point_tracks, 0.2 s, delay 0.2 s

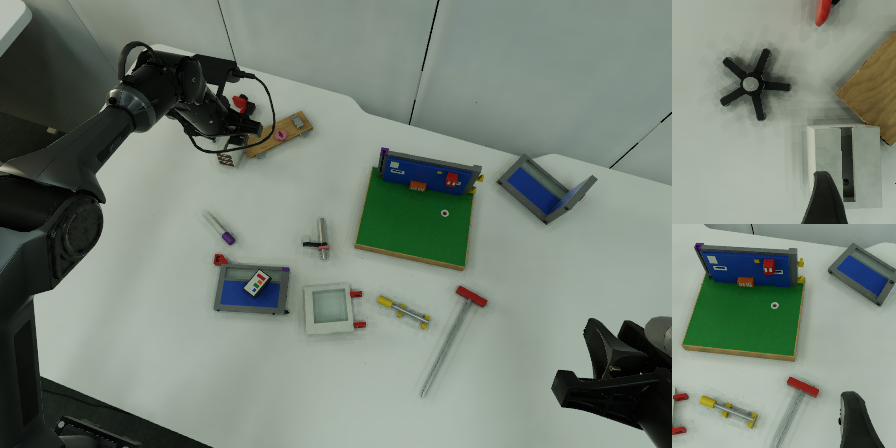R 256 102 396, 2 -42 91, 100 7 1, 27. L -196 -160 780, 9 15 98, 97 22 -12, 55. Camera 733, 0 -40 -92
0: (715.5, 453.5, 0.287)
1: (589.0, 333.6, 0.396)
2: (639.2, 337.1, 0.396)
10: (201.5, 108.1, 0.662)
11: (247.5, 139.6, 0.775)
12: (208.7, 131.4, 0.785)

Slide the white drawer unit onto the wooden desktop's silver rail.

0: (729.2, 484.0, 0.278)
1: (594.6, 351.5, 0.385)
2: (645.8, 353.8, 0.386)
10: (200.6, 107.4, 0.672)
11: (245.1, 139.7, 0.786)
12: (206.0, 131.0, 0.794)
